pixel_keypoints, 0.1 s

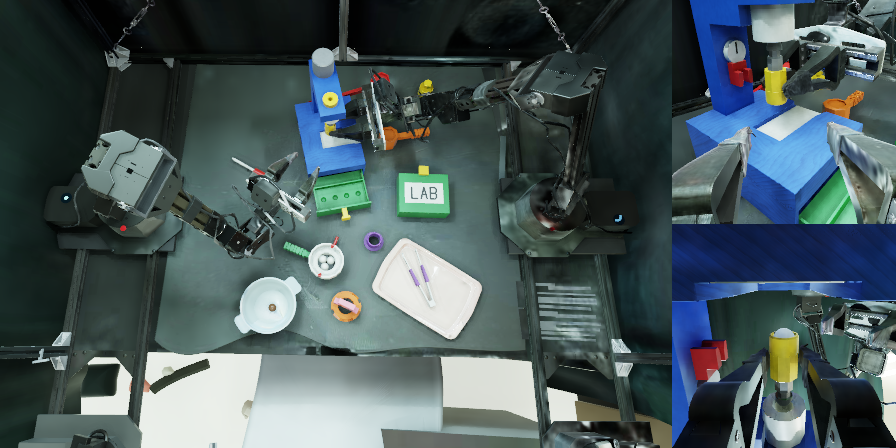R -8 -217 962, -98 19 5, 17 95 -27, 24. L -66 -129 935, 58 -80 18, 82 55 -16, 50. Camera 983, 1 -27 -96

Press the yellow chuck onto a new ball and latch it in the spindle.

R549339500495346499498365502 L437476500484425499456398501
